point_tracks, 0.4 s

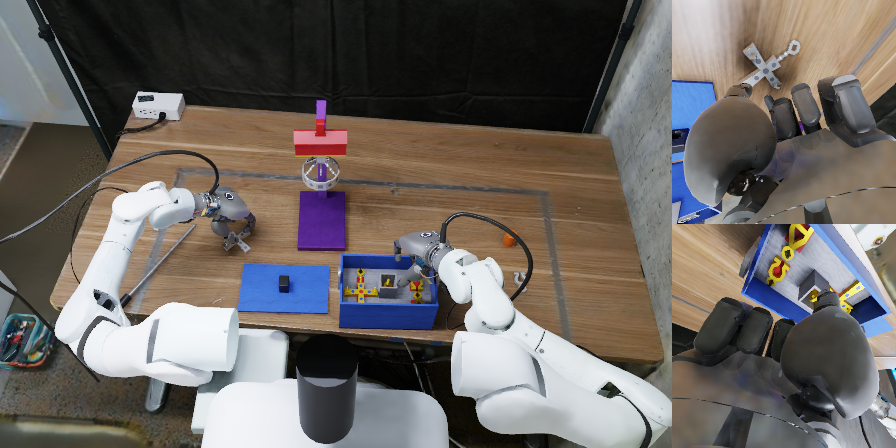R 147 107 1327, -36 54 76, -3 81 -59, 52, tips 6 -129 241, 10 -196 245, 17 -136 140, 37 -141 133, 51 -143 120. L -244 29 1516, -1 59 81, 55 -67 50, 25, tips -36 146 237, -34 178 238, -8 145 143, 13 145 141, 30 153 122. Camera 1292, 1 -59 -81
0: (427.2, 244.3, 1.236)
1: (401.2, 258.2, 1.348)
2: (402.3, 286.0, 1.306)
3: (0.006, -0.129, 0.241)
4: (0.010, -0.196, 0.245)
5: (0.017, -0.136, 0.140)
6: (0.037, -0.141, 0.133)
7: (0.051, -0.143, 0.120)
10: (234.2, 206.3, 1.419)
11: (245.9, 229.2, 1.527)
12: (234.9, 241.2, 1.505)
13: (-0.036, 0.146, 0.237)
14: (-0.034, 0.178, 0.238)
15: (-0.008, 0.145, 0.143)
16: (0.013, 0.145, 0.141)
17: (0.030, 0.153, 0.122)

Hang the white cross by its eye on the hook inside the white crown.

0: (427.2, 244.2, 1.236)
1: (401.2, 257.9, 1.349)
2: (402.3, 286.2, 1.306)
3: (0.006, -0.130, 0.241)
10: (233.9, 208.2, 1.426)
11: (246.8, 231.5, 1.533)
12: (233.0, 242.3, 1.513)
